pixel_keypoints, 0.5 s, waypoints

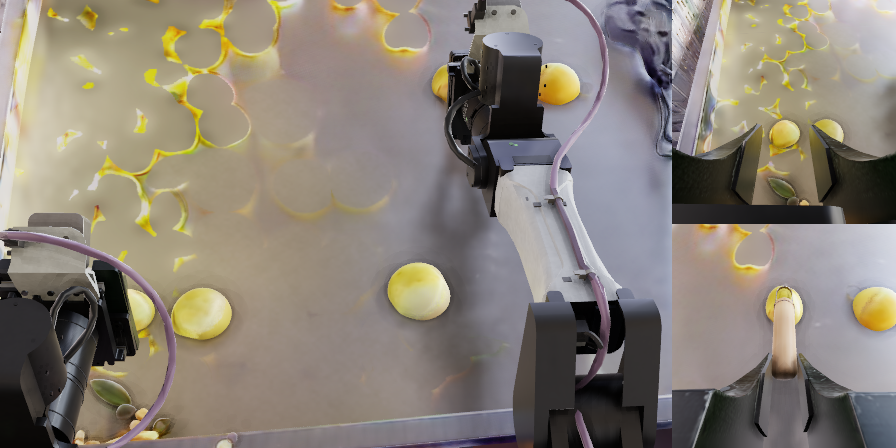R 158 -144 1063, -6 -51 86, 100 -4 5, 23. L -222 54 815, 0 -67 74, 100 1 1, 47. Camera 852, 2 -57 -82

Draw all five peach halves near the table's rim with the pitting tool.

R664398452631351465648351464 L229747500297588500219588500
